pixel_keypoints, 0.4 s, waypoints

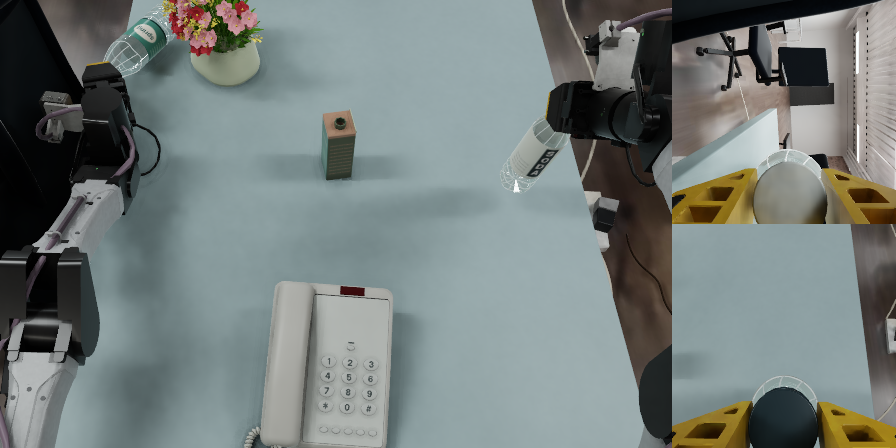R 311 -155 822, -14 -27 95, 99 2 15, 31. L -393 -244 1052, -35 -76 54, 9 -60 -79, 31. Camera 854, 4 -52 -86

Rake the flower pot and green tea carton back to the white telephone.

R775377552727362551741363544 L279356500267277512269291488
